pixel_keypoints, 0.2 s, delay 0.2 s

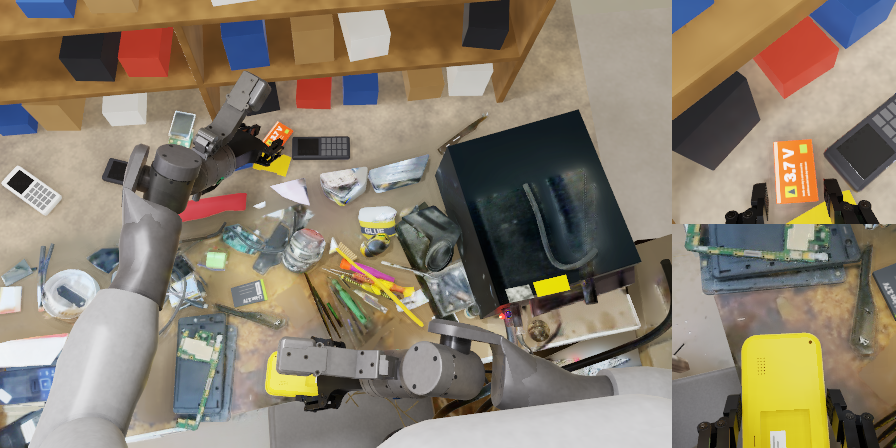R -43 214 845, -64 19 74, 8 -95 31, 60. L -117 -144 984, 38 -35 86, 84 52 -17, 40. Camera 931, 0 -31 -95

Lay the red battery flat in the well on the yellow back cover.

R525724512467762512472689508 L395398512446384511419360510
